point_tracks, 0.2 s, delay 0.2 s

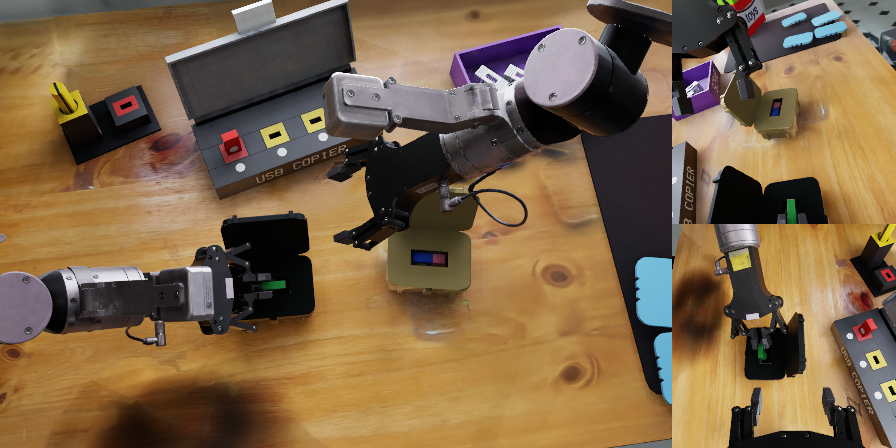R 11 -20 709, -68 32 66, -9 -93 36, 59. L -83 66 782, 78 -1 62, 9 99 -9, 12. Camera 812, 0 -36 -93
0: (445.6, 155.7, 0.630)
1: (351.7, 241.7, 0.694)
2: (344.2, 165.8, 0.723)
10: (151.6, 294.8, 0.707)
11: (258.7, 301.6, 0.781)
12: (256.4, 271.8, 0.784)

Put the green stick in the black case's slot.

0: (445.5, 155.6, 0.630)
1: (351.8, 241.8, 0.694)
2: (344.1, 165.7, 0.723)
10: (167.9, 292.9, 0.691)
11: (262.1, 296.0, 0.781)
12: (260.6, 277.1, 0.783)
